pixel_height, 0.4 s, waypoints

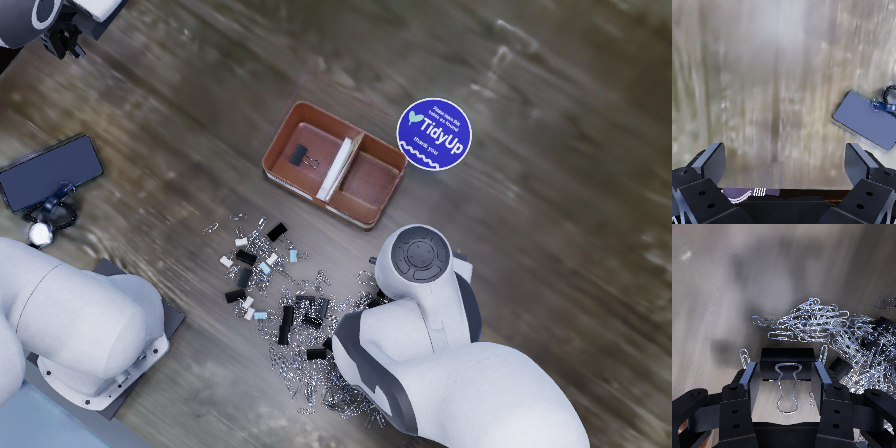R 97 1197 109, 0 100 0, -27 -1 -96, 39. L -311 924 423, -3 100 0, -56 -2 -83, 85. Camera 1252, 0 99 17, 100 0 0

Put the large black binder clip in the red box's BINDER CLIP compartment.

R397283055500500500499 L099023327
